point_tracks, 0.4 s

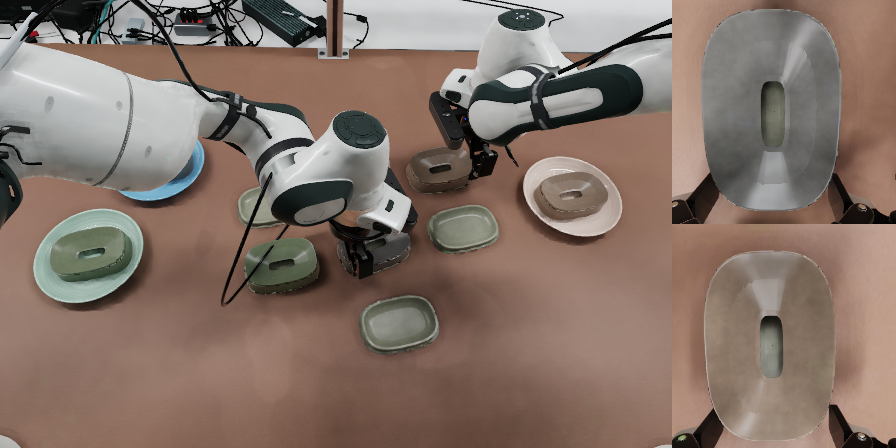R 280 -134 995, -1 51 86, -25 -84 49, 88. L 24 58 880, -1 51 86, 37 80 -47, 88. Camera 802, 1 -51 -86
0: (479.8, 124.6, 0.892)
1: (474.2, 182.3, 0.969)
2: (454.9, 144.2, 1.021)
10: (350.6, 222.5, 0.776)
11: (359.4, 278.3, 0.854)
12: (338.0, 231.5, 0.905)

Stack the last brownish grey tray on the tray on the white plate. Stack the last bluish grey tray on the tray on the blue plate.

0: (479.0, 124.9, 0.894)
1: (473.5, 182.6, 0.971)
2: (454.3, 144.4, 1.024)
10: (350.6, 222.7, 0.776)
11: (359.1, 278.6, 0.854)
12: (337.6, 231.7, 0.905)
